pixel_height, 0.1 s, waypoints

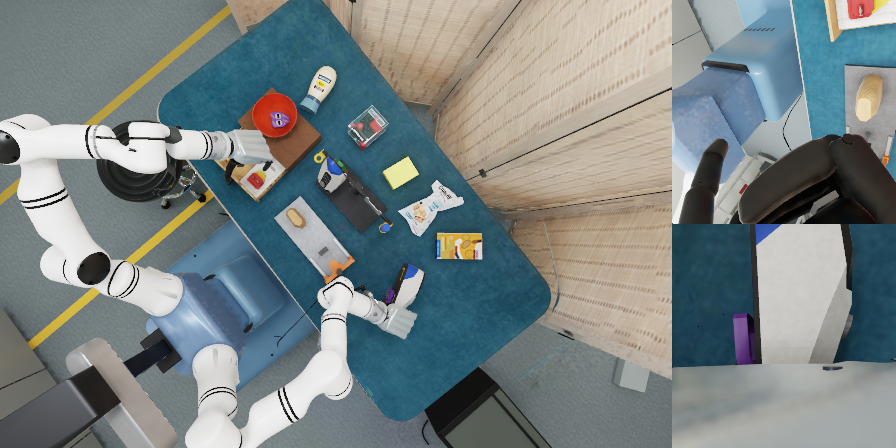R 173 1153 -211, 7 91 41, 86 15 -48, 61, tips -32 65 139, -36 139 137, -30 80 72, -46 83 66, -64 89 60. L -236 935 169, -18 74 -65, 78 51 36, 91, tips 36 49 139, 37 155 135, 32 81 71, 49 85 65, 65 90 57. Camera 1235, -1 100 4, 100 1 0

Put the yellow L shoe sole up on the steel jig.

R384304094506494516455i500500500m500500500 L261183306512510490504t500501500i500499500m500500500r500500500
